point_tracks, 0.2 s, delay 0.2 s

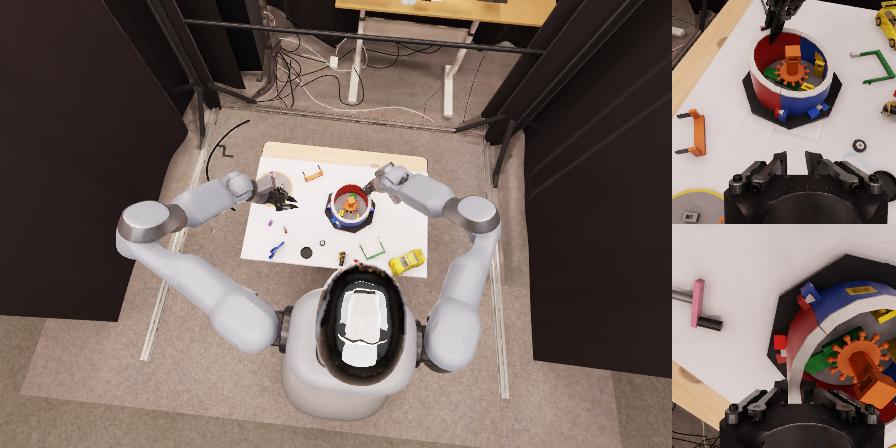R 118 -151 1438, -30 1 95, -72 65 -24, 14. L -157 -77 1319, 55 14 82, 21 93 -30, 21. Camera 1400, 1 -31 -95
0: (374.8, 185.9, 1.324)
1: (366.0, 186.7, 1.442)
2: (360.5, 191.6, 1.434)
10: (275.3, 198.2, 1.220)
11: (297.4, 209.2, 1.313)
12: (295.6, 199.8, 1.325)

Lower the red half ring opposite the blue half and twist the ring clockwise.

0: (375.5, 189.1, 1.321)
1: (366.9, 190.3, 1.439)
2: (363.3, 192.7, 1.435)
10: (275.4, 198.3, 1.220)
11: (297.5, 209.4, 1.313)
12: (295.6, 199.7, 1.325)
